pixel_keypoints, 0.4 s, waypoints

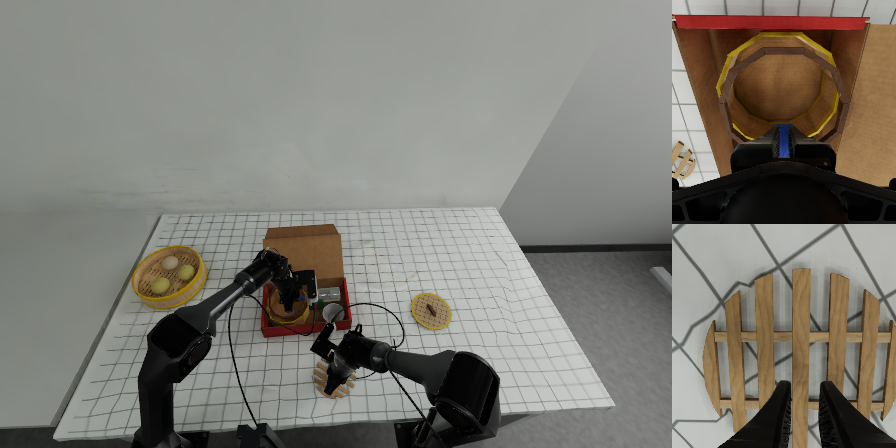R 4 411 816, -14 63 77, 50 -62 60, 14. L -125 226 910, 15 59 80, -11 -79 60, 9. Camera 910, 2 -68 -73

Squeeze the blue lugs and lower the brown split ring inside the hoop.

R506709520497732521503719514 L449589520461609515460618521
